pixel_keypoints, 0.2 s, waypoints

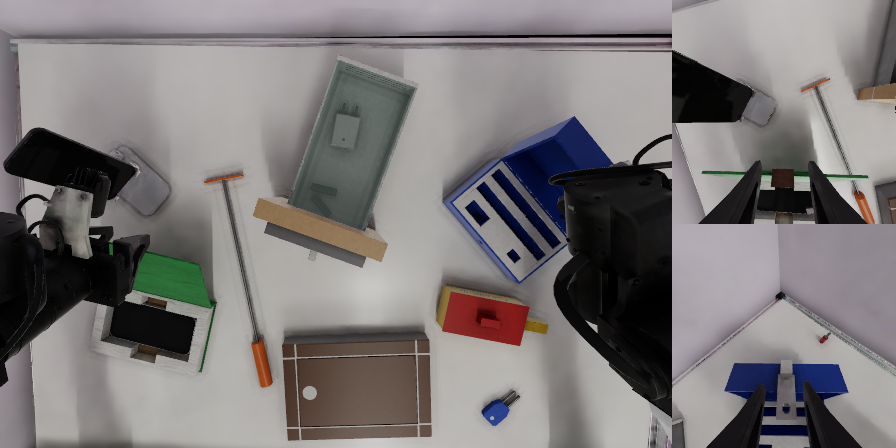R 327 -44 394, 58 -56 59, 67 74 5, 40. L -278 19 460, 8 -40 91, 97 24 1, 47. Camera 599, -2 8 -100

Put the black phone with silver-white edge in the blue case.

R778538499772410500807473500 L141664281281580348215539335
